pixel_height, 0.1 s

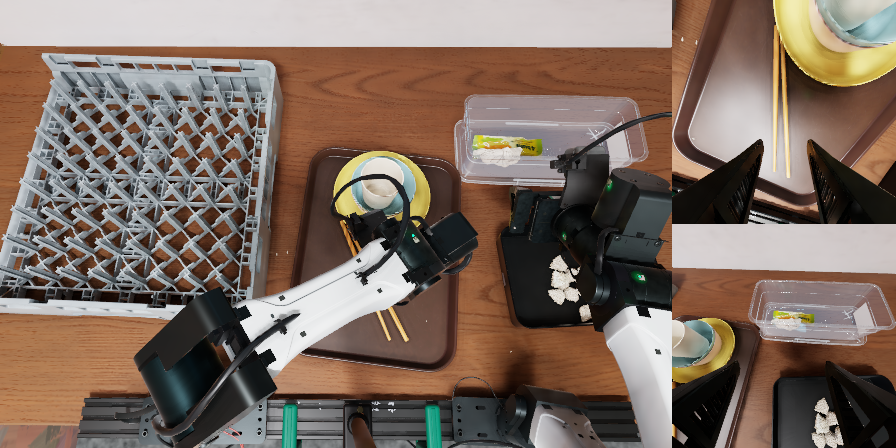R 314 609 266, -2 66 75, 100 0 2, 90. L 71 705 162, -6 98 20, 92 -2 39, 44. Camera 791, 0 94 34, 100 1 0

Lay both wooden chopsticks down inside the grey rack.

R544194182500500500501 L375279044498500504501
